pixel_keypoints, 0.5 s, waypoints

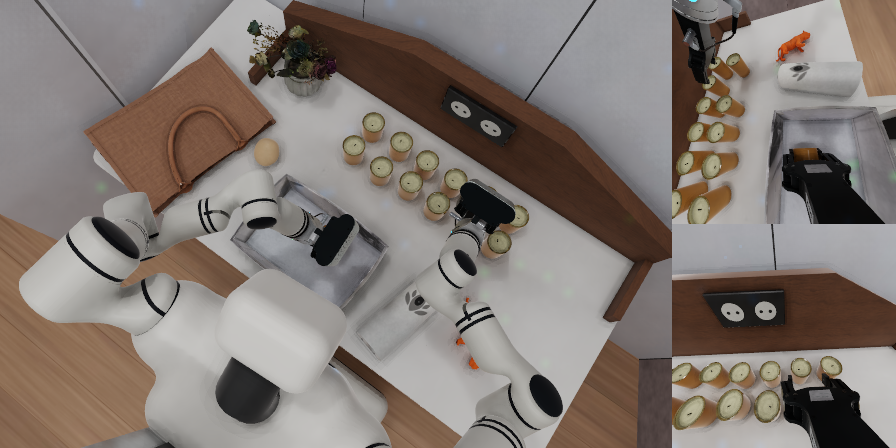R 302 -33 1057, 40 -33 85, 81 57 -17, 60. L 4 49 1092, 39 24 89, -55 84 1, 48. Camera 1118, -1 -27 -96

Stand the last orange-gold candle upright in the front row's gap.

R634505500627460500661494499 L490501452511547449513507465
